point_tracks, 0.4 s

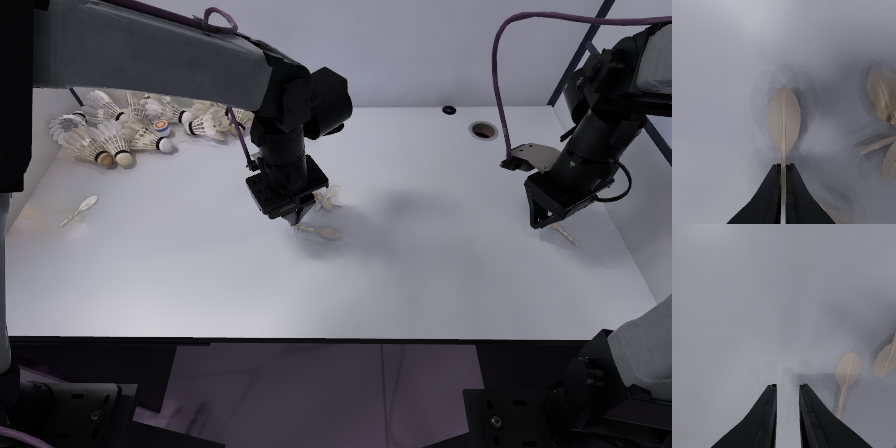R 316 -7 558, 0 61 80, 87 -40 30, 13. L -69 -9 578, 0 59 81, 86 -41 30, 2. Camera 495, -1 -57 -82
0: (584.1, 161.2, 0.463)
1: (534.0, 223.5, 0.553)
2: (549.0, 215.1, 0.563)
10: (284.2, 163.4, 0.481)
11: (299.1, 215.3, 0.581)
12: (286.5, 221.0, 0.574)

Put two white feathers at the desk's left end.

0: (586.1, 151.3, 0.454)
1: (534.2, 214.0, 0.548)
2: (549.7, 205.5, 0.557)
10: (279.7, 155.3, 0.466)
11: (295.7, 209.4, 0.567)
12: (284.1, 214.5, 0.561)
